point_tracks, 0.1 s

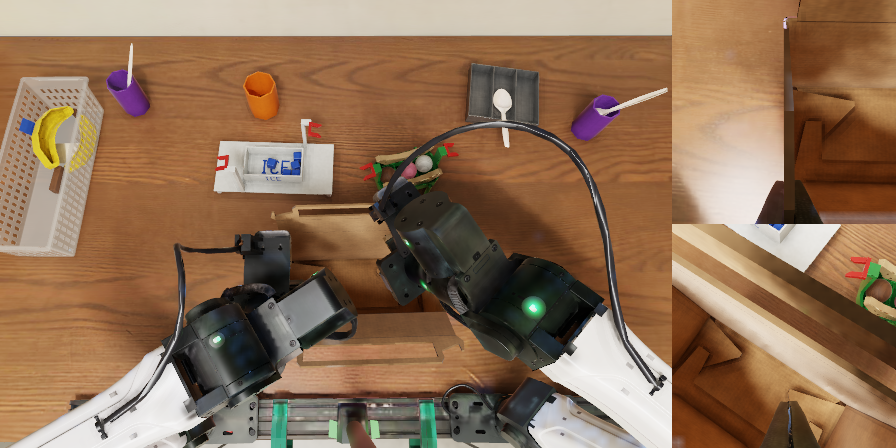R 74 25 597, -35 -20 91, 81 -55 20, 0. L -83 92 607, -5 -19 98, 100 -5 4, 3. Camera 788, 1 -33 -94
0: (441.6, 268.4, 0.488)
1: (384.8, 246.6, 0.595)
2: (396.6, 238.4, 0.599)
10: (265.9, 327.9, 0.490)
11: (283.8, 290.7, 0.608)
12: (267.2, 291.5, 0.607)

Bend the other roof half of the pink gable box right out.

0: (441.2, 251.1, 0.488)
1: (384.7, 232.2, 0.596)
2: (396.5, 224.1, 0.600)
10: (266.1, 327.7, 0.490)
11: (283.0, 290.5, 0.608)
12: (268.4, 291.3, 0.607)
